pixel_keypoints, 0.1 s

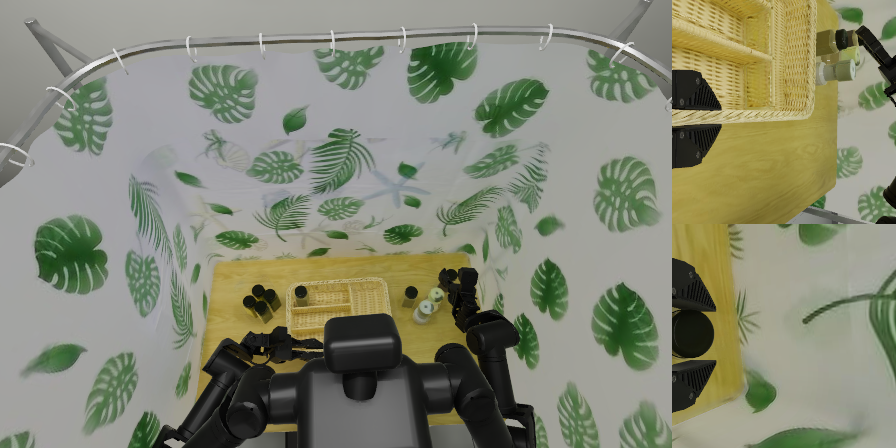R 428 181 1238, 9 -37 93, 99 7 -7, 48. L -48 426 1127, 87 21 44, 8 83 -56, 13. Camera 1245, -2 -56 -83

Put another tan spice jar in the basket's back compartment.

R622601505608573504621575505 L453686500486694503486683498
